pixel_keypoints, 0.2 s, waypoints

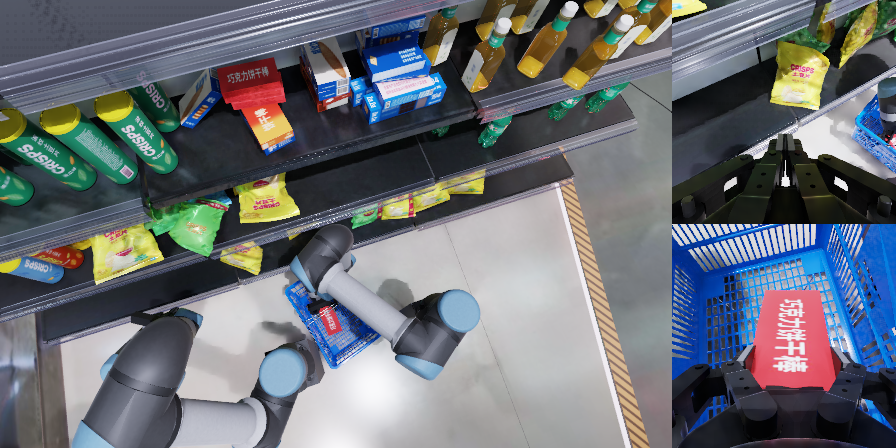R -43 421 1782, 30 75 59, -92 38 -2, 64. L -531 292 1237, 13 -32 94, 98 19 -7, 1. Camera 1894, 0 -32 -95

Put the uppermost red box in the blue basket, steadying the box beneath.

R484609502498629502485638502 L319664500342633500338631500
